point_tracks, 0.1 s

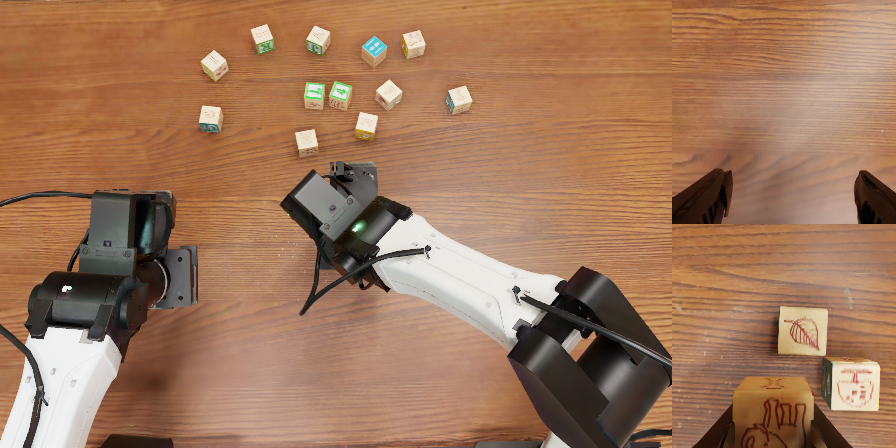R 25 17 884, 0 -6 100, 100 -6 0, 30. L -211 53 796, -2 -7 100, 100 -3 1, 55. Camera 909, 0 -33 -94
0: (357.1, 243.8, 0.764)
1: (336.3, 237.3, 0.884)
2: (372.2, 235.3, 0.884)
10: (137.8, 282.8, 0.677)
11: (196.5, 266.2, 0.797)
12: (135.7, 267.9, 0.796)

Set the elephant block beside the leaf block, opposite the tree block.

0: (354.8, 245.9, 0.766)
1: (338.5, 237.0, 0.886)
2: (365.7, 236.0, 0.886)
10: (137.8, 282.9, 0.677)
11: (196.8, 266.3, 0.797)
12: (135.4, 268.0, 0.796)
